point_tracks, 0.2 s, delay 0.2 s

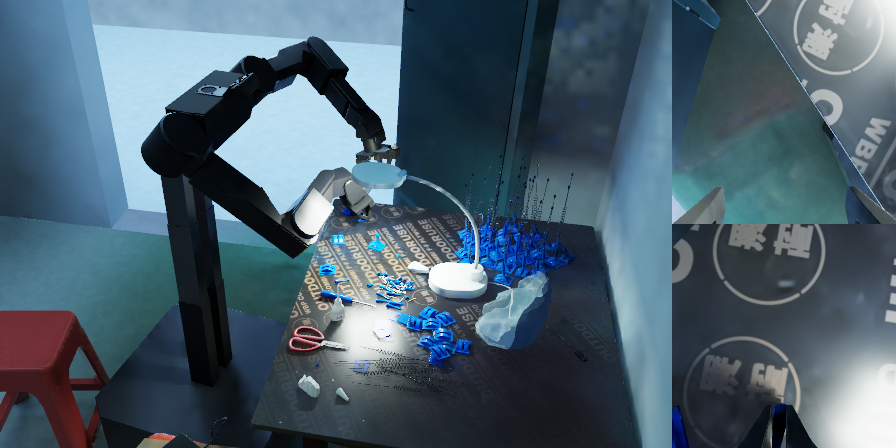R 94 -24 2131, 41 59 70, 50 50 -71, 7. L 133 -150 2223, 19 90 39, -71 40 -58, 60. Camera 1204, 0 -83 -56
0: (351.3, 191.4, 2.047)
1: (364.8, 213.8, 2.140)
2: (369.5, 218.1, 2.121)
10: (371.5, 140.2, 2.177)
11: (369.6, 181.0, 2.200)
12: (386.7, 171.8, 2.246)

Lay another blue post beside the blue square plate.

0: (351.7, 192.4, 2.048)
1: (365.5, 215.7, 2.138)
2: (369.0, 218.9, 2.124)
10: (371.4, 140.3, 2.177)
11: (369.4, 181.0, 2.200)
12: (386.6, 171.8, 2.246)
